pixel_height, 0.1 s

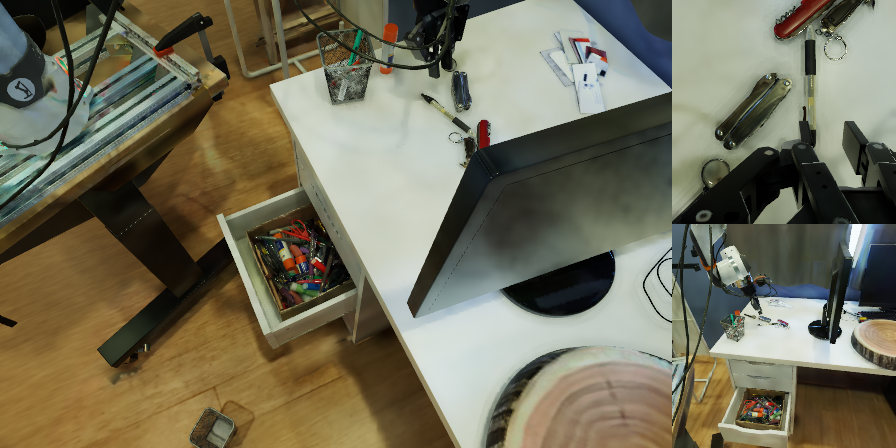R 189 566 617, 23 93 -27, -76 0 -65, 29. Camera 662, 0 89 46, 100 0 0

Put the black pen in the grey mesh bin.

R440069091502500501499
